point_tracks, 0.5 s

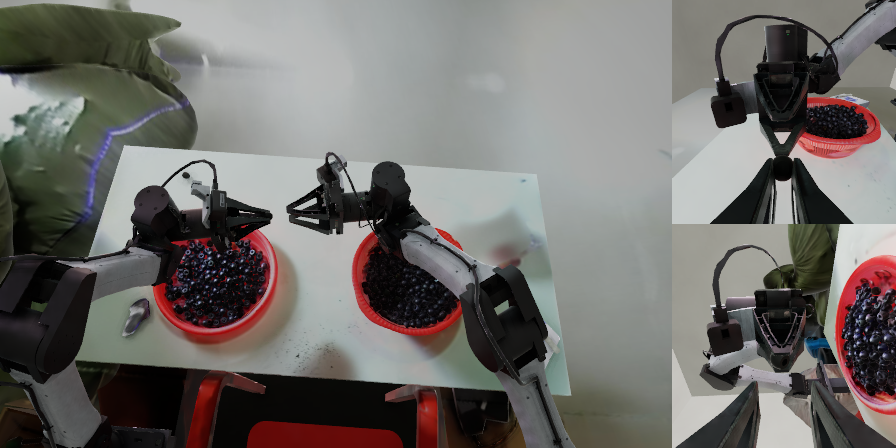R -77 -21 819, -99 10 -4, 1 45 89, 36. L -137 -13 813, 99 -11 7, 13 89 -44, 14. Camera 909, 1 -43 -90
0: (358.4, 206.5, 0.824)
1: (293.8, 205.7, 0.794)
2: (296.5, 219.8, 0.844)
10: (197.4, 223.8, 0.804)
11: (263.1, 225.2, 0.805)
12: (262.1, 209.0, 0.820)

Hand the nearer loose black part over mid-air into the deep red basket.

0: (344.1, 208.8, 0.821)
1: (278.7, 208.0, 0.790)
2: (282.4, 222.3, 0.841)
10: (197.4, 223.8, 0.804)
11: (262.9, 221.8, 0.808)
12: (262.3, 212.4, 0.817)
